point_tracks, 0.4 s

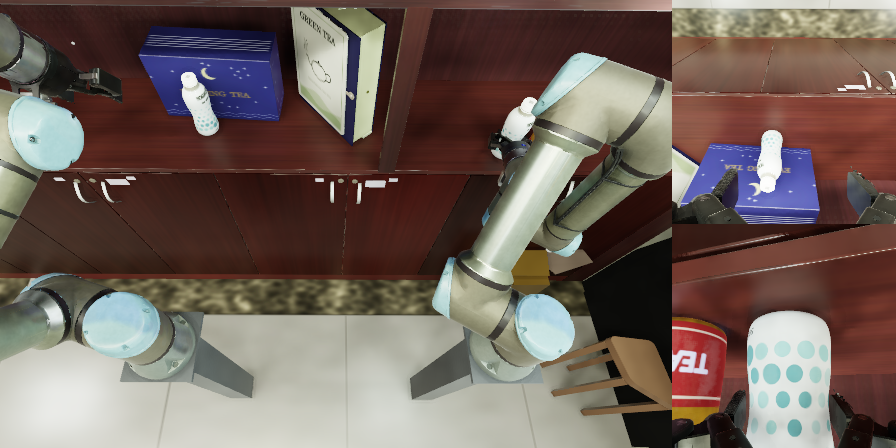R 516 -261 1144, 23 -58 78, -97 -23 11, 70. L -454 -241 734, 1 1 100, -100 0 1, 87. Camera 947, 1 -48 -88
0: (516.4, 153.4, 1.050)
1: (526.5, 138.7, 1.139)
2: (495.4, 132.4, 1.149)
10: (49.4, 71.7, 0.614)
11: (68.5, 97.2, 0.734)
12: (124.7, 96.9, 0.734)

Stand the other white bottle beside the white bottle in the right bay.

0: (516.1, 156.6, 1.045)
1: (526.7, 141.7, 1.134)
2: (494.6, 135.3, 1.145)
10: (49.4, 71.7, 0.614)
11: (68.3, 97.2, 0.734)
12: (124.9, 96.9, 0.734)
